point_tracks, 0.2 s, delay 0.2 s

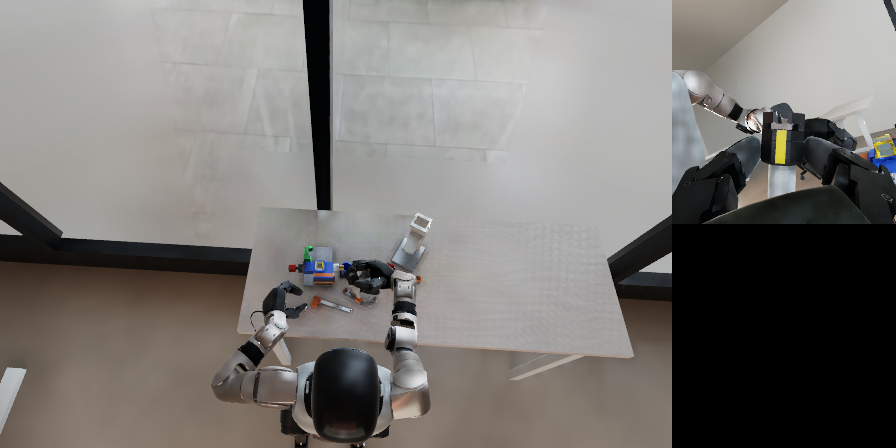R 48 156 1151, -88 14 -46, -46 -53 71, 33, tips -12 62 129, -13 103 126, -47 42 59. L -104 225 1211, 75 8 66, -34 -81 48, 29, tips 7 65 124, 8 101 131, 45 42 56. Camera 1254, 1 -48 -88
0: (387.5, 270.6, 1.207)
1: (357.6, 284.8, 1.133)
2: (348.5, 273.2, 1.170)
3: (-0.012, 0.062, 0.129)
4: (-0.013, 0.103, 0.126)
5: (-0.047, 0.042, 0.059)
10: (266.6, 301.0, 1.132)
11: (298.8, 291.9, 1.223)
12: (303.6, 306.5, 1.199)
13: (0.007, 0.065, 0.124)
14: (0.008, 0.101, 0.131)
15: (0.045, 0.042, 0.056)

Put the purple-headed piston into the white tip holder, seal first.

0: (387.6, 270.7, 1.206)
1: (356.3, 283.1, 1.138)
2: (349.8, 274.7, 1.165)
10: (261.7, 303.2, 1.140)
11: (289.1, 296.1, 1.244)
12: (293.9, 313.0, 1.220)
13: (0.007, 0.066, 0.124)
